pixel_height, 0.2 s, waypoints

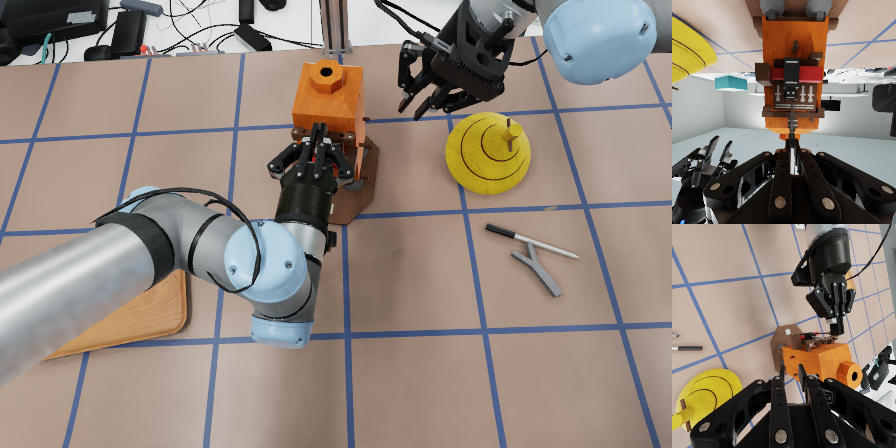R 88 522 435, -44 90 0, -86 -42 29, 24. L -55 544 411, 14 2 99, -99 1 14, 9. Camera 798, -5 91 42, 100 5 0

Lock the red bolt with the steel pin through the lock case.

R412108276500500500499 L321131253501501501491
